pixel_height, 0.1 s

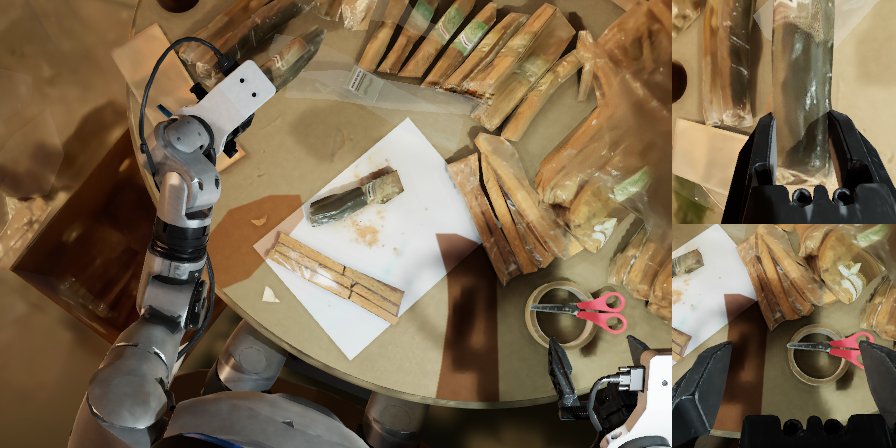R 281 666 -9, -6 61 79, 100 7 1, 84. L -129 757 307, 29 73 62, 67 31 -68, 32. Camera 858, 0 98 19, 100 0 0

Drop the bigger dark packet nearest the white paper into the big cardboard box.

R594345192 L181110120506486501468
